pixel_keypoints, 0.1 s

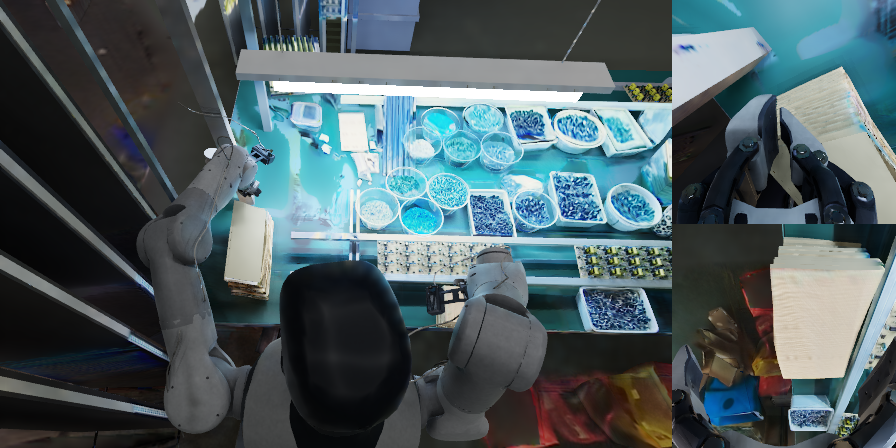R 342 229 1059, -1 49 87, 7 -87 49, 126. L -267 -104 1256, -2 18 98, 82 56 -9, 0. Camera 1198, 2 -50 -87

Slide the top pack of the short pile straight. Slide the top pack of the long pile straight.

R641604500629670498624587502 L411430480421452481416447481
